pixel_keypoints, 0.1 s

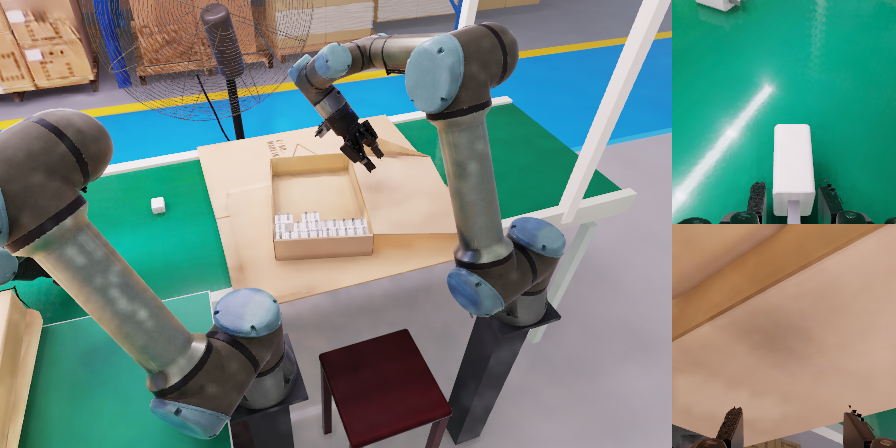R 107 -170 1290, 63 73 25, 43 -60 67, 60. L -633 113 1190, 47 17 87, 74 46 -49, 32. Camera 906, 1 -74 -67

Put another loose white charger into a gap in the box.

R512354500533419498546394502 L198561501249571507246565494
